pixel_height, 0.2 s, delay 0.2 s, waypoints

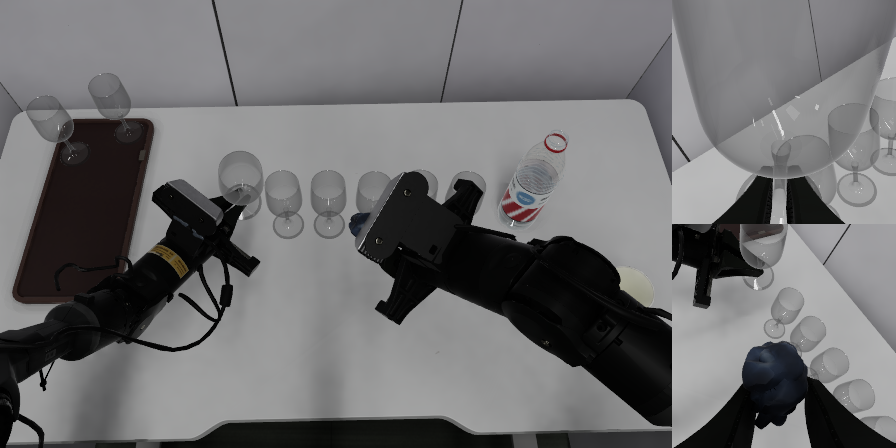R 48 521 265, -47 68 56, 56 -26 79, 26. L -136 679 398, 50 28 82, 78 25 -57, 7. Camera 866, 0 88 47, 100 0 0

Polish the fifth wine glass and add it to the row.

R397242327495502493474 L205210122477482484493
